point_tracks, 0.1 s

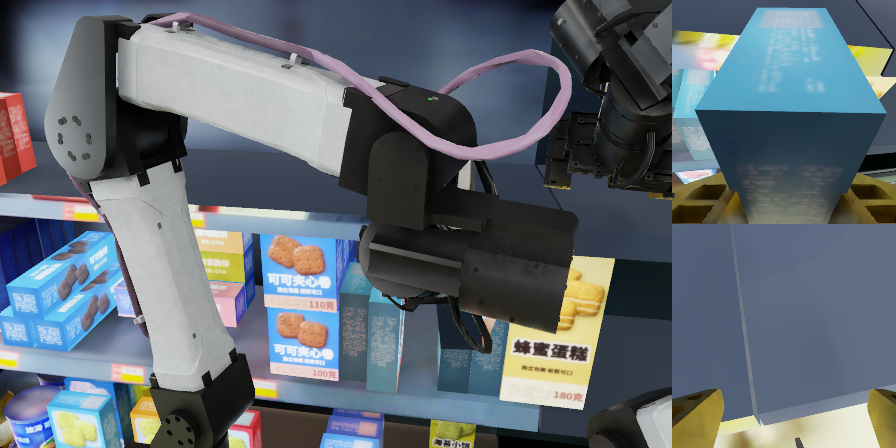R 287 -43 581, 28 33 90, 93 13 -34, 76. L 113 40 525, 38 11 92, 92 -7 -37, 34. Camera 487, 0 -93 -38
0: (633.9, 127.7, 0.473)
1: (561.9, 178.5, 0.597)
2: (662.3, 188.4, 0.565)
10: (426.0, 259.2, 0.415)
11: (484.7, 264.9, 0.515)
12: (427.2, 267.3, 0.535)

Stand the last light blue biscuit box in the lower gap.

0: (635.2, 128.0, 0.472)
1: (563.9, 178.9, 0.597)
2: (665.2, 188.9, 0.563)
10: (430.2, 302.1, 0.423)
11: (477.0, 297.3, 0.528)
12: (431.9, 297.1, 0.543)
